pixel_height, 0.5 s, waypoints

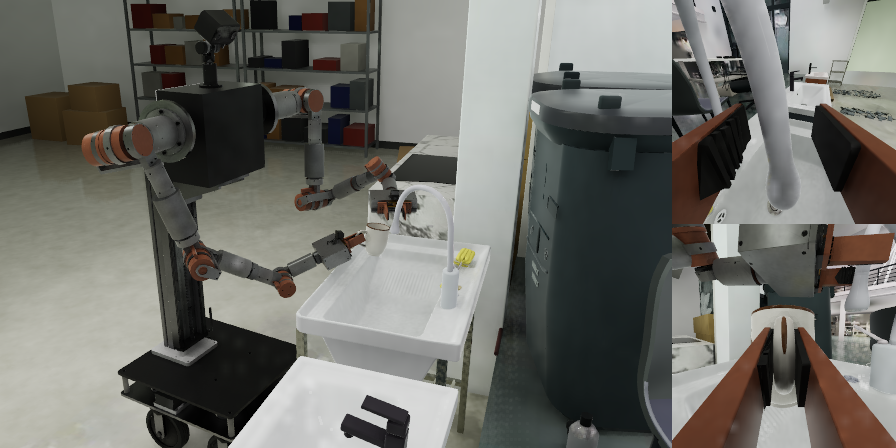R 76 696 1778, 90 -35 28, 29 -2 -96, 12. L 183 591 1699, 0 11 -99, -100 0 0, 44. Base. Camera 808, 0 34 94, 100 0 0

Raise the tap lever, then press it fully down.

R360238111500500500488 L401210217500500500499 B500500501
